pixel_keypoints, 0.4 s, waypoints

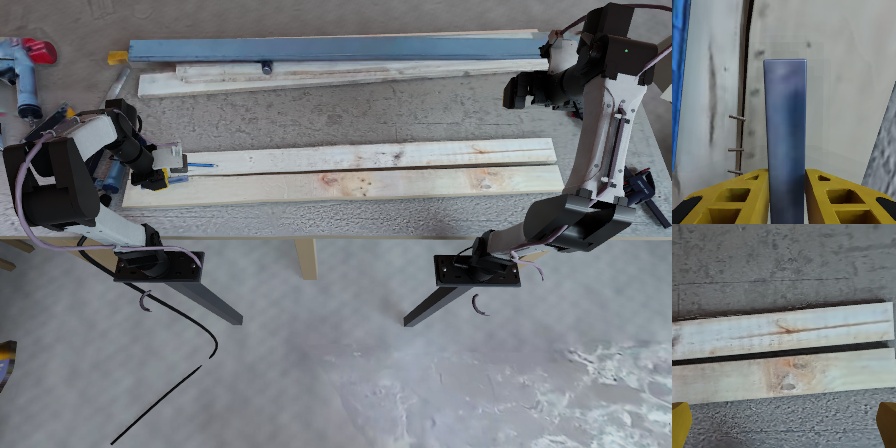R 417 -259 785, -1 -10 100, 100 3 1, 94. L -452 -115 989, 15 37 92, 22 89 -39, 16. Camera 924, 2 -39 -92

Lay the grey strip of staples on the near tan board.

R734292500 L305407517334447518333436511
